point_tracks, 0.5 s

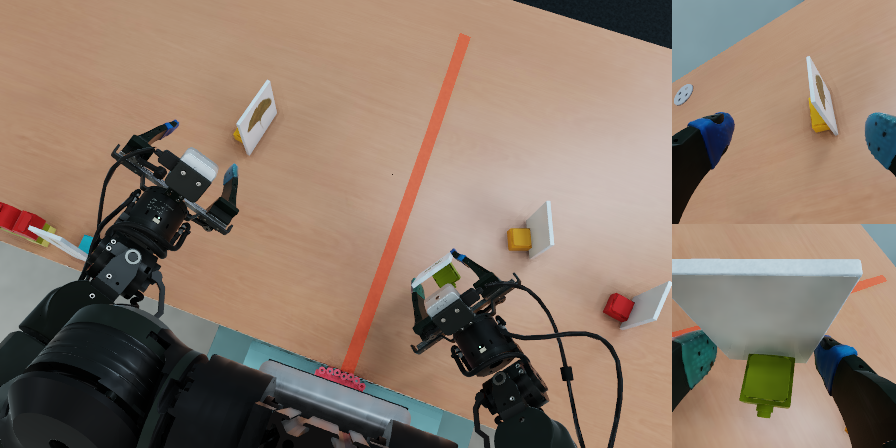R 140 65 828, -38 -71 59, 76 -60 -23, 59. L -173 -96 778, 33 -74 59, 76 58 31, 83. Camera 915, 0 -28 -96
0: (482.8, 342.9, 0.758)
1: (414.4, 287.6, 0.837)
2: (460.1, 254.2, 0.819)
10: (156.3, 218.0, 0.708)
11: (234.6, 173.9, 0.794)
12: (169.3, 125.3, 0.762)

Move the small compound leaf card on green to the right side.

0: (517.3, 359.1, 0.767)
1: (471.6, 287.7, 0.846)
2: (498.0, 278.1, 0.840)
10: (130.6, 226.8, 0.695)
11: (196.3, 169.6, 0.787)
12: (116.7, 144.6, 0.762)
